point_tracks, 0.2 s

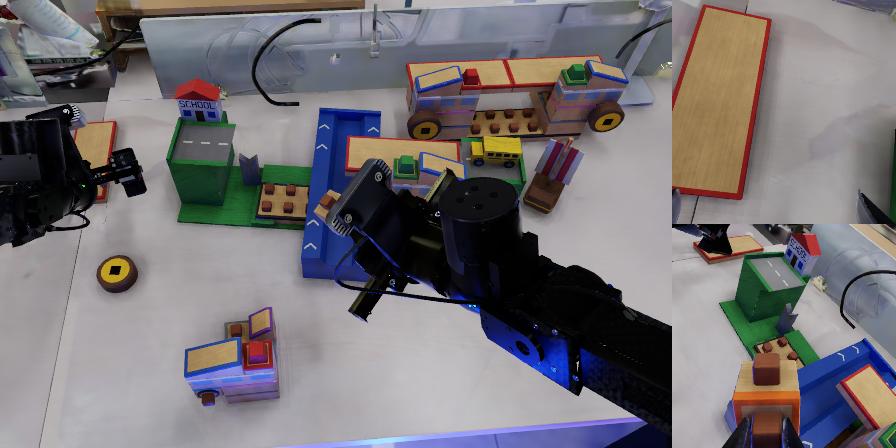R 21 -4 610, -63 -31 71, 57 -81 16, 13. L -336 -64 816, -2 -22 98, 97 -25 -3, 87. Camera 710, 1 -56 -83
0: (441.5, 260.4, 0.525)
1: (346.8, 232.7, 0.608)
2: (364.3, 207.9, 0.613)
10: (63.0, 193.1, 0.699)
11: (136.1, 169.9, 0.815)
12: (64.6, 188.9, 0.818)

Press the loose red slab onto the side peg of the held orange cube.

0: (441.5, 260.4, 0.525)
1: (350.1, 228.0, 0.609)
2: (360.7, 212.8, 0.612)
10: (56.5, 183.0, 0.736)
11: (123.2, 154.0, 0.849)
12: (49.9, 163.1, 0.845)
